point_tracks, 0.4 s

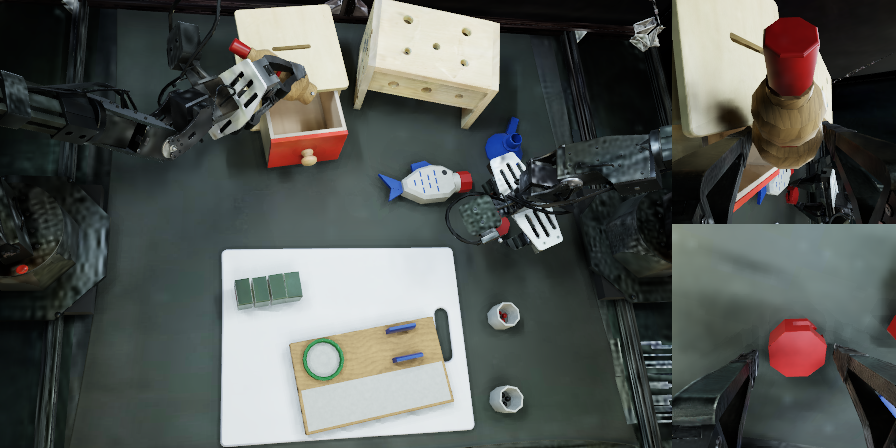R 262 -2 953, -18 34 92, -40 -88 24, 58. L -66 -195 820, 61 -48 63, 56 -30 -77, 52. Camera 863, 17 -32 -93
0: (535.5, 194.6, 0.842)
1: (510.2, 244.5, 0.944)
2: (487.4, 201.8, 0.963)
10: (225.4, 114.9, 0.745)
11: (301.7, 70.2, 0.793)
12: (276.0, 95.2, 0.848)

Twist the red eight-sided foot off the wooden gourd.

0: (551.7, 180.6, 0.803)
1: (522.9, 234.8, 0.904)
2: (500.0, 189.7, 0.924)
10: (228.0, 112.8, 0.739)
11: (307.8, 80.3, 0.793)
12: (276.8, 78.5, 0.830)
